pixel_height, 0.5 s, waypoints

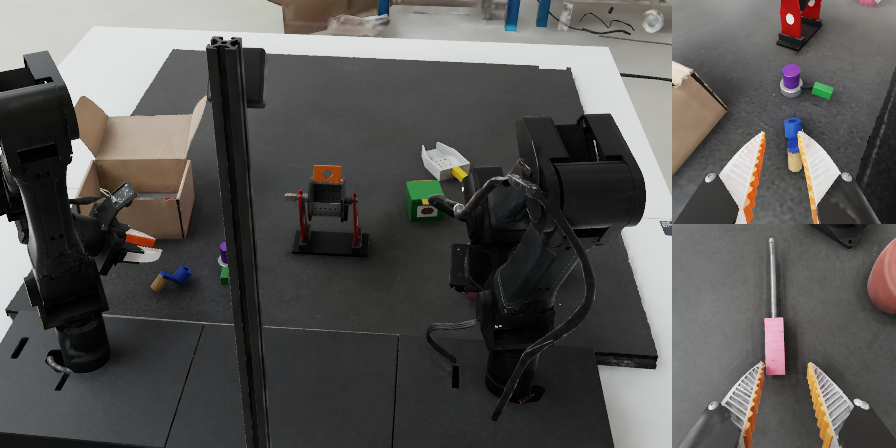R 221 788 921, 6 88 47, 99 -1 -11, 38. L -284 735 954, 73 53 43, 48 5 -87, 28. Camera 813, 0 59 81, 100 0 0

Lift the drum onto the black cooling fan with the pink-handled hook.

R479283029503499500501 L150248078499500499501
